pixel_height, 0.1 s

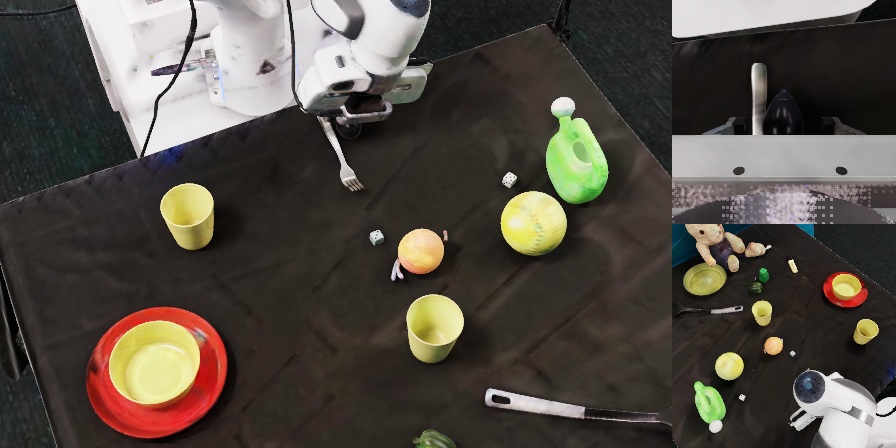R 25 1082 921, -26 96 8, 92 22 32, 63. Camera 1126, 0 84 55, 100 0 0

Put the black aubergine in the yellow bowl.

R349122029499499502501
